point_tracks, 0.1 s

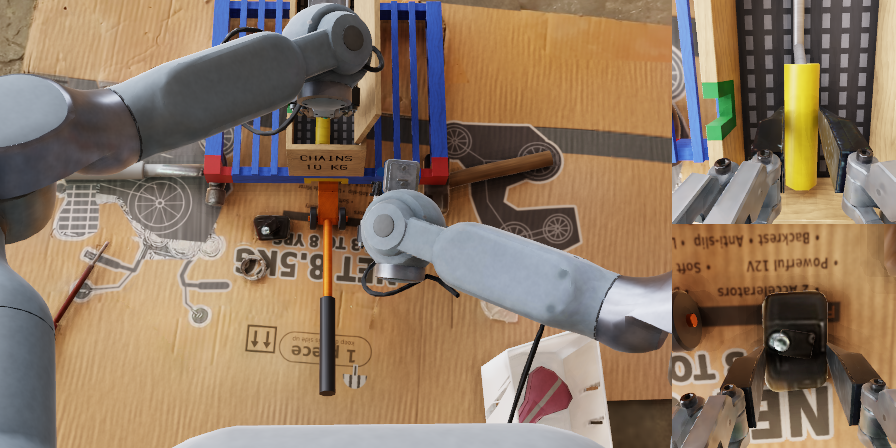R 74 23 1235, -1 6 100, 100 10 1, 40. L -18 -154 1149, -3 10 99, 100 2 3, 21. Camera 1219, 0 -25 -97
0: (391.1, 235.5, 1.115)
1: (365.2, 237.3, 1.235)
2: (404.5, 241.2, 1.235)
10: (324.4, 92.5, 1.030)
11: (337.5, 115.3, 1.149)
12: (308.8, 114.7, 1.148)

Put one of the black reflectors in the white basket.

0: (391.3, 235.4, 1.115)
1: (378.5, 238.4, 1.235)
2: (391.6, 239.7, 1.235)
10: (322.9, 92.2, 1.030)
11: (340.3, 115.0, 1.150)
12: (303.0, 114.4, 1.148)
